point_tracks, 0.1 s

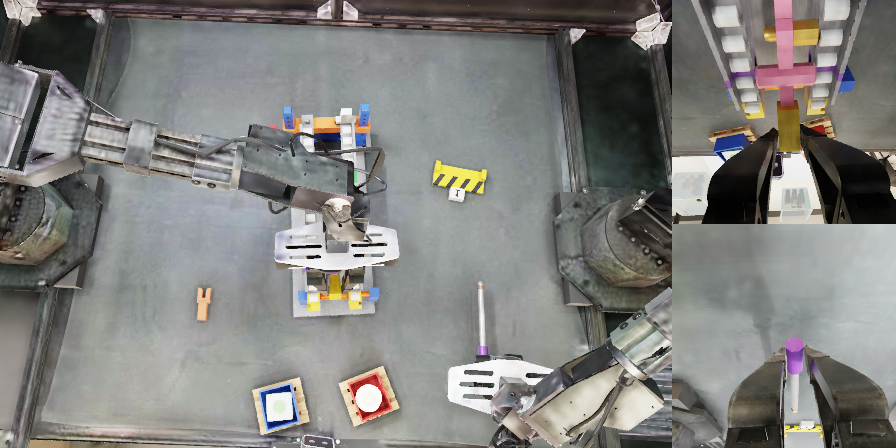R 215 201 708, 2 5 100, -100 -5 3, 12. L -1 89 677, -1 56 83, 100 -3 3, 16. Camera 784, 1 -29 -96
0: (513.4, 386.3, 0.588)
1: (496.5, 364.0, 0.708)
2: (473.9, 362.7, 0.708)
10: (335.9, 242.1, 0.577)
11: (348.2, 287.8, 0.677)
12: (322.4, 288.8, 0.676)

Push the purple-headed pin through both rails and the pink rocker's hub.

0: (513.2, 386.3, 0.588)
1: (492.1, 363.7, 0.708)
2: (478.2, 362.9, 0.708)
10: (335.4, 249.2, 0.579)
11: (341.6, 291.1, 0.681)
12: (327.2, 291.6, 0.680)
